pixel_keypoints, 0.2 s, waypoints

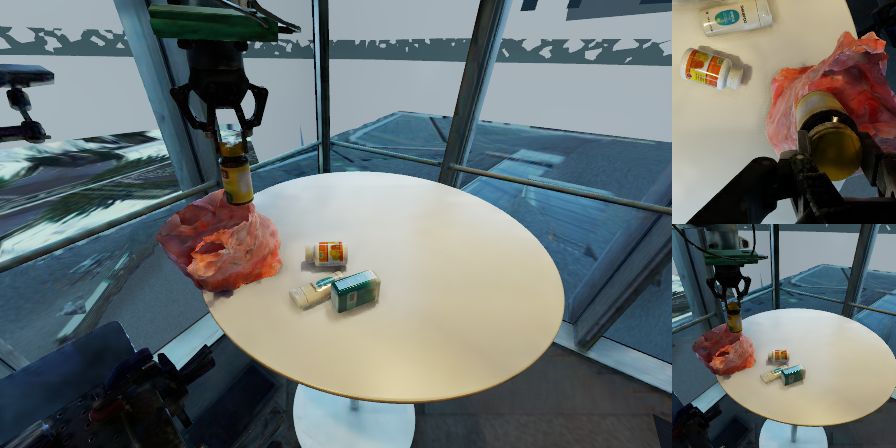R -176 -130 447, -3 85 53, -93 17 -32, 39. Camera 418, 0 -85 -53

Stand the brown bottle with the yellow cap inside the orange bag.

R352244462380374453367376481
